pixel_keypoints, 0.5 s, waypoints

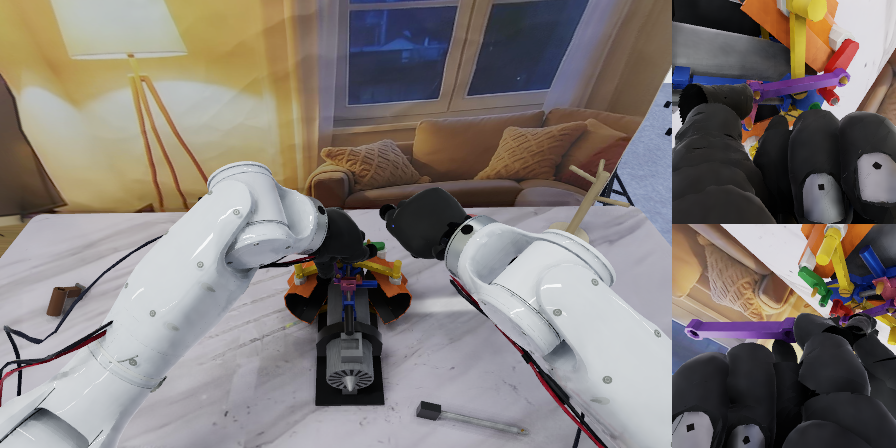R 109 16 593, -8 37 93, 16 92 -35, 12, tips -50 -118 188, -39 -137 194, -50 -116 104, -25 -109 113, -14 -106 108. L 4 70 646, 3 72 69, 61 -56 56, 24, tips -19 121 207, -8 142 206, -23 116 122, -2 109 119, 11 106 111. Camera 703, -2 -71 -70

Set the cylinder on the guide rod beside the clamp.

R526481643516556574523569573t500500500i500500500r500500500 L381495489418534516408582503t494493503i496509505
